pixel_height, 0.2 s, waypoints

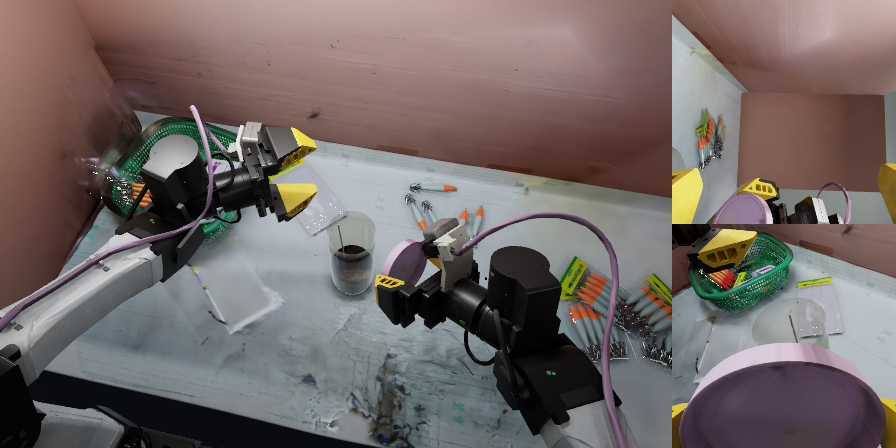R 101 549 242, -60 43 67, 79 18 59, 88. L -41 492 372, 93 4 35, 3 -100 5, 94. Camera 799, 0 87 50, 100 0 0

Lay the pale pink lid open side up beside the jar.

R414293212472516490459 L306172304499498500501
